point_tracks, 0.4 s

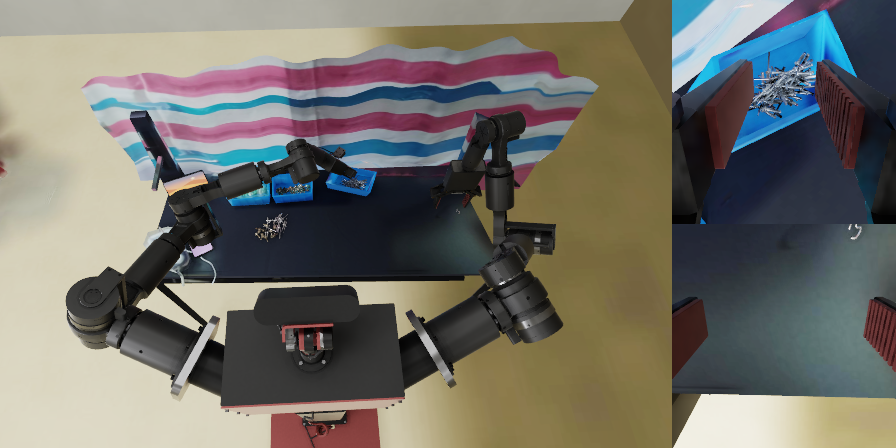R 365 -59 1319, 0 47 88, 100 -4 3, 86. L 42 -182 1396, 40 5 91, 77 53 -37, 37. Camera 1288, 1 -45 -89
0: (459.1, 185.2, 1.213)
1: (432.9, 206.3, 1.317)
2: (465.4, 204.9, 1.320)
10: (334.1, 164.1, 1.286)
11: (355.0, 174.6, 1.385)
12: (342.0, 166.6, 1.406)

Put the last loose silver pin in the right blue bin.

0: (459.1, 185.2, 1.213)
1: (432.9, 206.4, 1.318)
2: (465.4, 205.0, 1.320)
10: (332.2, 163.5, 1.277)
11: (353.5, 174.1, 1.376)
12: (340.1, 165.9, 1.397)
